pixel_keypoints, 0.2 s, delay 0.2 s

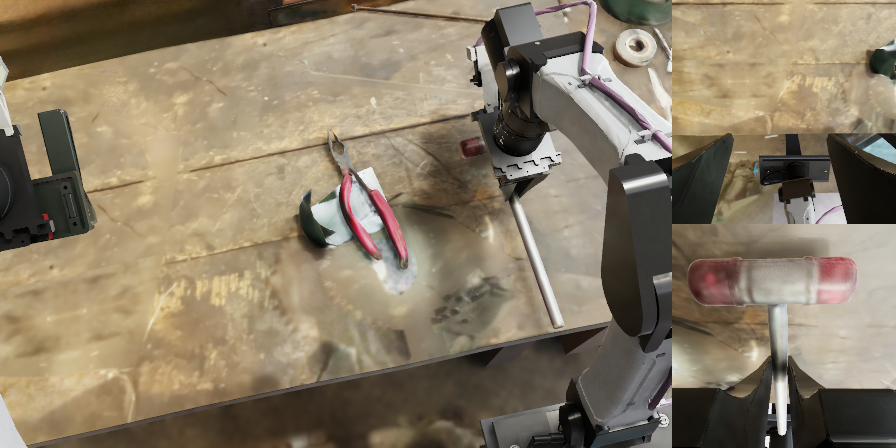R 226 -47 870, 5 29 96, 97 -22 1, 14. L -270 -4 610, -2 -14 99, 98 -19 -1, 87. Camera 856, -7 -35 -93

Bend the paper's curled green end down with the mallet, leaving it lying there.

R619450469598494474613486475 L142526500
